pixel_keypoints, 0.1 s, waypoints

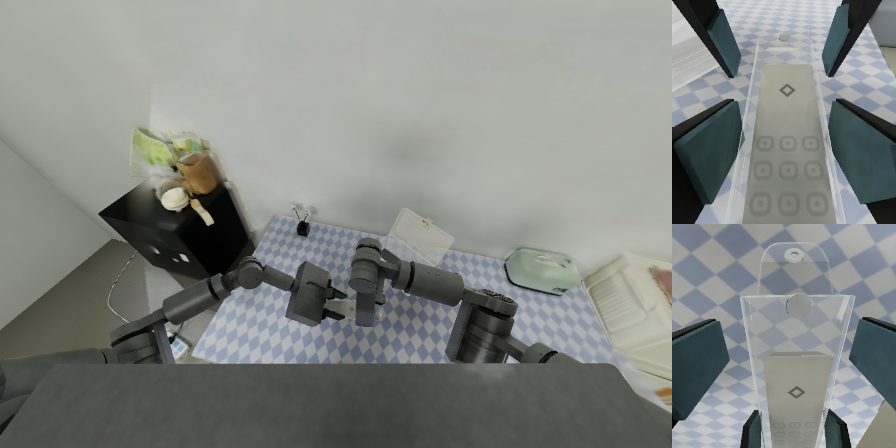R 82 245 668, 5 69 72, -12 72 -68, 81. L 11 241 670, 79 48 37, -12 72 -68, 55. Base. Camera 764, -1 -68 -73

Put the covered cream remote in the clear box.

R526595502526599506524653497 L469600500502638505505608494 B500500500
